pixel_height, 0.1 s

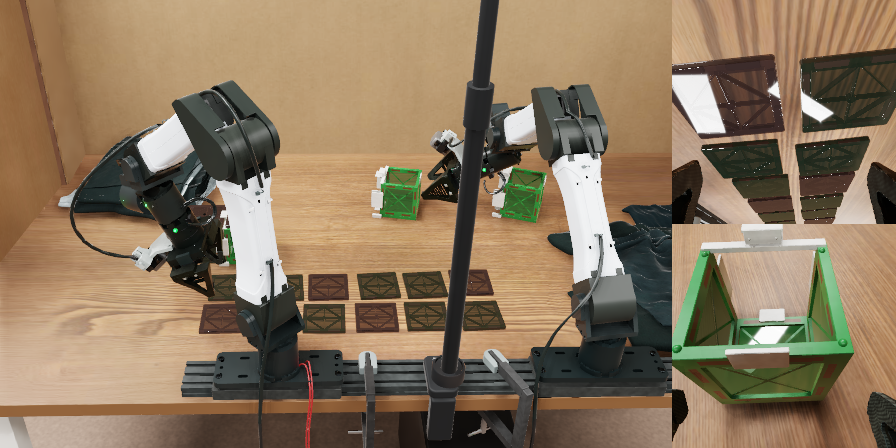R 200 796 1376, -82 54 20, 25 2 97, 91. L -215 790 1053, 39 92 5, 5 -7 100, 86. Camera 862, 0 54 84, 100 0 0

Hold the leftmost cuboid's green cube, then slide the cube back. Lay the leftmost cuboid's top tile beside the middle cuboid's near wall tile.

R436178087504498500500 L211252101502498510500
